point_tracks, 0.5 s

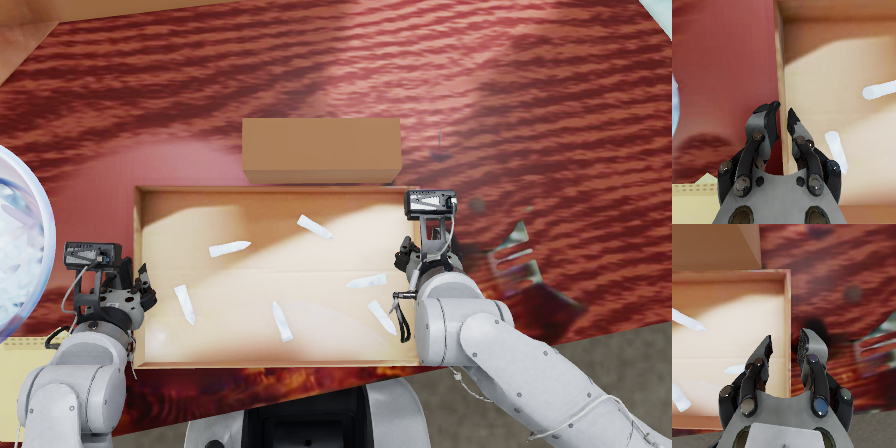R 135 29 809, -5 -40 92, 100 -1 5, 36. L -318 76 810, -3 -54 84, 100 2 5, 9. Camera 850, 5 -12 -99
0: (438.1, 279.8, 0.700)
1: (403.1, 242.6, 0.808)
2: (437.6, 242.2, 0.811)
10: (111.7, 324.5, 0.710)
11: (146.5, 271.5, 0.811)
12: (128.1, 271.3, 0.810)

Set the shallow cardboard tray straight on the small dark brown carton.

0: (432.1, 280.1, 0.729)
1: (409.9, 244.4, 0.839)
2: (421.9, 244.3, 0.840)
10: (111.2, 324.5, 0.709)
11: (143.3, 271.5, 0.811)
12: (130.6, 271.4, 0.810)
